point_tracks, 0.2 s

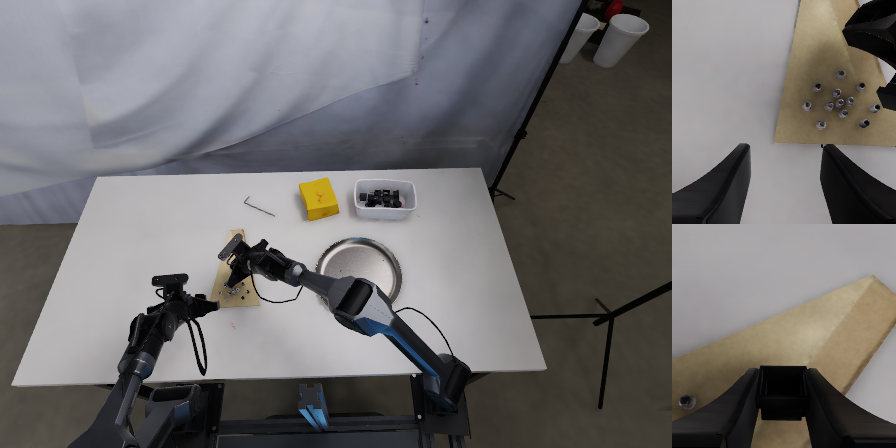R -291 112 1077, -59 6 80, 54 -72 45, 26. L -363 196 935, -3 -3 100, 100 -7 3, 40. Camera 1026, 0 -53 -85
0: (254.3, 263.0, 0.981)
1: (232.5, 268.0, 1.067)
2: (242.6, 256.2, 1.088)
10: (175.1, 313.5, 0.815)
11: (206.0, 299.7, 0.936)
12: (182.5, 301.4, 0.934)

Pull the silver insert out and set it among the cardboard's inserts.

0: (252.3, 264.1, 1.000)
1: (234.2, 265.9, 1.093)
2: (238.5, 260.8, 1.102)
10: (175.1, 313.5, 0.815)
11: (206.1, 299.7, 0.936)
12: (182.4, 301.4, 0.934)
